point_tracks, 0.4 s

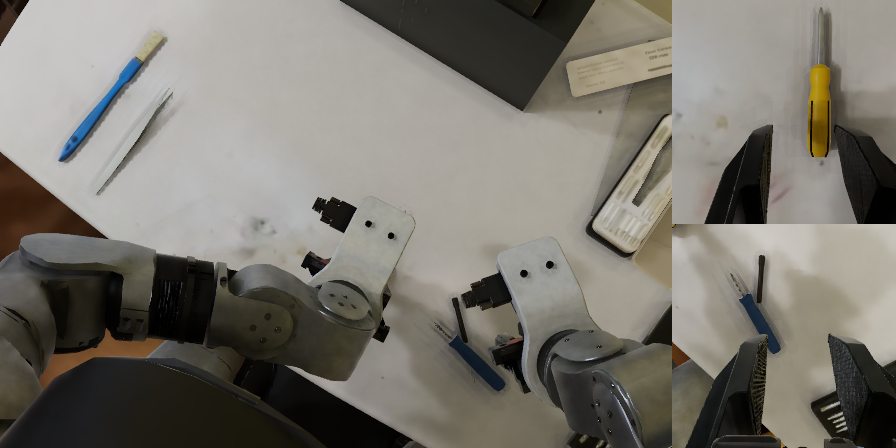R 156 95 743, -9 -5 99, 95 -32 7, 32. L 23 44 809, 16 -19 97, 89 45 -6, 34. Camera 845, 0 -18 -98
0: (574.6, 368.8, 0.623)
1: (494.3, 348.6, 0.741)
2: (552.8, 328.2, 0.744)
10: (340.9, 311.0, 0.693)
11: (387.6, 286.4, 0.808)
12: (334.4, 259.7, 0.811)

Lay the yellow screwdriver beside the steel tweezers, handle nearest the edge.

0: (575.0, 368.7, 0.622)
1: (494.1, 348.2, 0.740)
2: (554.0, 327.5, 0.743)
10: (344.2, 314.4, 0.690)
11: (392.8, 290.7, 0.804)
12: (339.4, 263.7, 0.808)
